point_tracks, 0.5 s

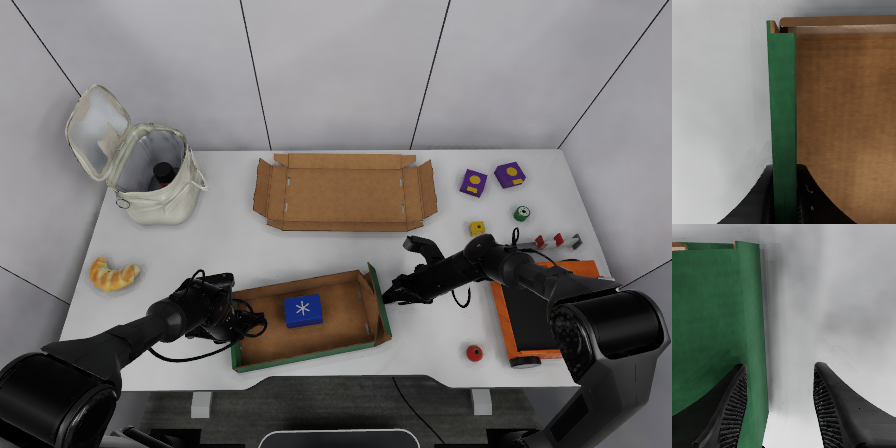R 122 152 837, -62 44 65, 77 18 62, 36. L -204 221 819, 1 47 88, 98 -17 8, 9. Camera 856, 0 -49 -87
0: (441.2, 277.0, 0.760)
1: (385.7, 296.7, 0.820)
2: (404.0, 298.6, 0.854)
10: (219.0, 317.9, 0.713)
11: (241.8, 332.3, 0.820)
12: (227.6, 335.0, 0.818)

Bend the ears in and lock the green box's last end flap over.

0: (418.3, 282.2, 0.751)
1: (362.3, 303.5, 0.804)
2: (381.0, 305.8, 0.840)
10: (218.3, 321.1, 0.715)
11: (238.4, 336.8, 0.821)
12: (228.4, 338.5, 0.819)
